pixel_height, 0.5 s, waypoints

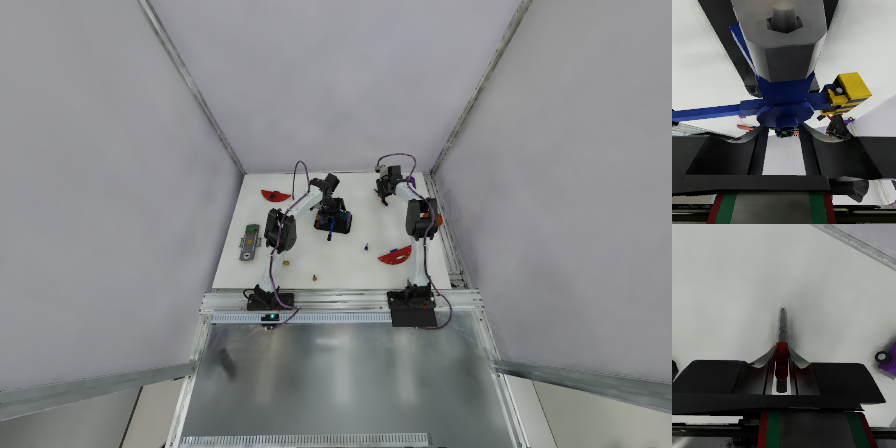R 230 934 713, -26 77 59, 92 0 40, 18. L 11 872 544, 27 96 8, 18 -13 97, 44. Camera 970, -2 87 49, 100 2 0

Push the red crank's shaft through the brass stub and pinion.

R381192085509477499482 L342214098500501499456
